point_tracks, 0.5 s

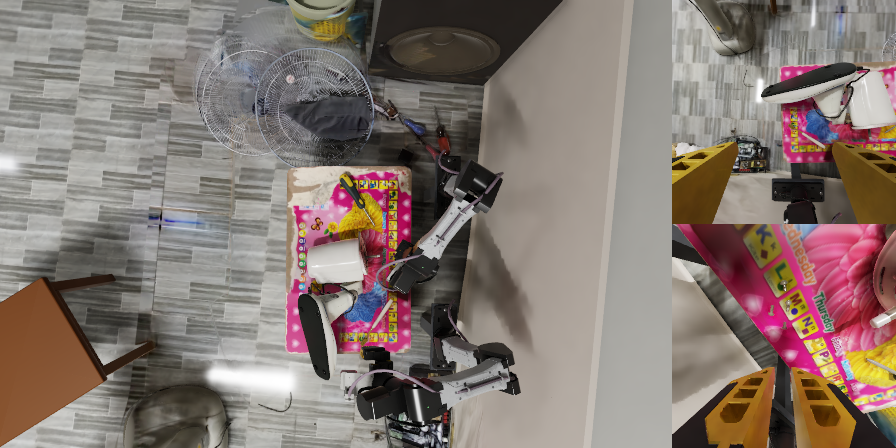R 224 98 1458, 2 1 100, -86 -51 2, 15. L 71 386 1204, -45 3 89, 3 -100 5, 94. Camera 1529, 0 -4 -100
0: (414.1, 258.1, 1.338)
1: (413.1, 258.5, 1.457)
2: (403.4, 252.7, 1.458)
10: (389.0, 387.4, 1.097)
11: (364.1, 351.9, 1.207)
12: (362.9, 396.9, 1.201)

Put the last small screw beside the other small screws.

0: (415.2, 258.0, 1.317)
1: (413.1, 260.2, 1.436)
2: (402.9, 254.2, 1.437)
10: (389.1, 387.3, 1.097)
11: (364.1, 351.9, 1.207)
12: (362.9, 396.9, 1.201)
